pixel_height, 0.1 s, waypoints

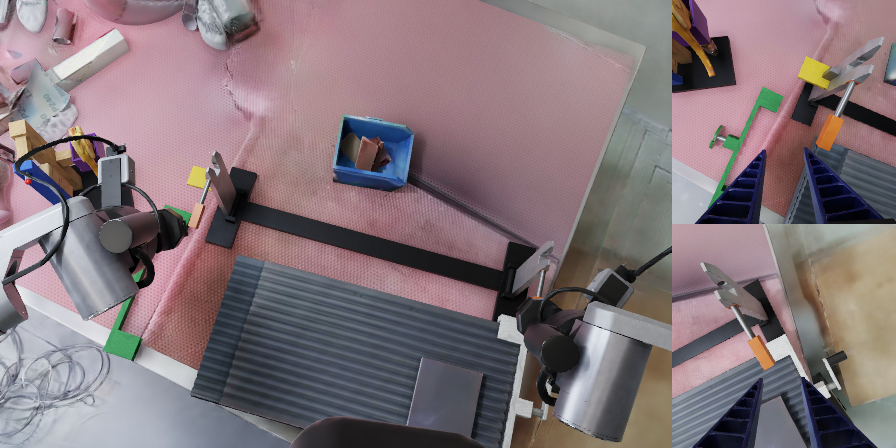R 295 896 140, 16 93 32, 75 10 -66, 39. L -263 906 297, 1 89 45, 98 -9 16, 40. Camera 1105, 0 95 32, 100 0 0

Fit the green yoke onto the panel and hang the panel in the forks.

R545344199498518499506 L151233189499483501505
